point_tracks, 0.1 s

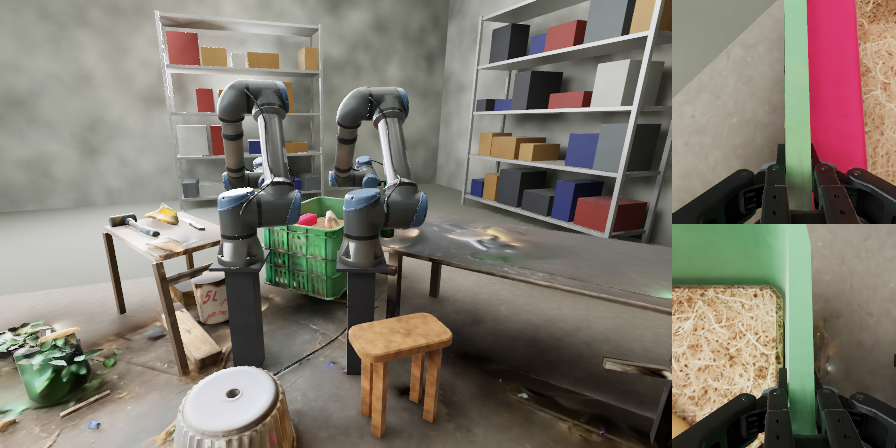R 183 -51 1840, 17 80 58, 89 13 -44, 19. L -290 -38 1794, 17 79 59, 89 13 -44, 18. Camera 861, 0 -96 -28
0: (368.3, 194.9, 1.770)
1: (367.5, 213.9, 1.848)
2: (374.4, 214.7, 1.831)
10: (272.5, 196.7, 1.723)
11: (282.1, 216.9, 1.785)
12: (276.0, 216.0, 1.802)

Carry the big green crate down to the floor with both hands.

0: (367.6, 198.5, 1.774)
1: (368.5, 217.5, 1.848)
2: (372.1, 218.0, 1.839)
10: (272.1, 200.7, 1.725)
11: (280.2, 220.5, 1.791)
12: (276.9, 220.0, 1.800)
